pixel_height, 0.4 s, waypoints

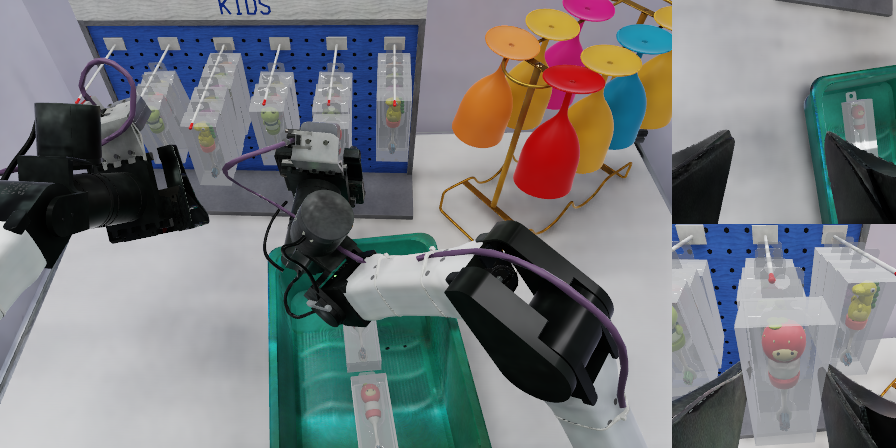R -27 507 567, 17 -22 96, 98 -1 -18, 48. L -229 519 461, 27 65 71, 95 -32 -7, 69. Camera 751, -3 76 65, 100 4 0

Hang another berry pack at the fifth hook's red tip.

R329149242503496501487 L178217232499500500501
